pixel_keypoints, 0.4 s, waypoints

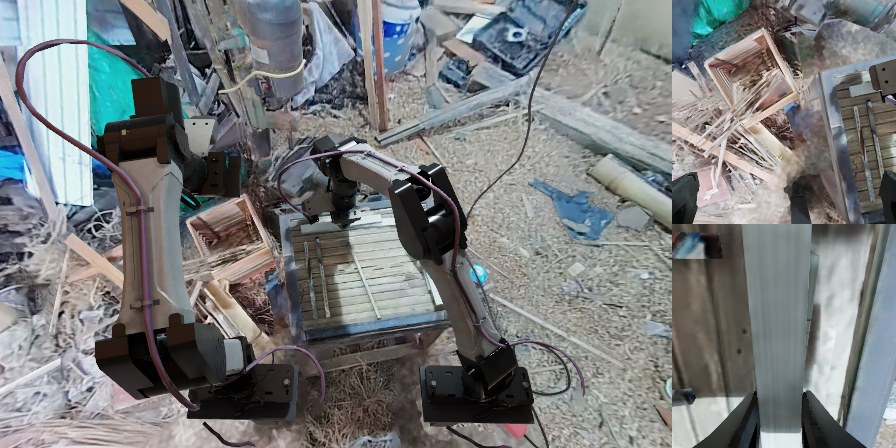R 17 -6 1000, -1 53 85, -18 -83 53, 20. L -222 -72 701, 2 8 100, 100 1 -2, 90. Camera 869, -1 -53 -85

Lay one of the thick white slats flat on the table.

R507440470506492476506478470
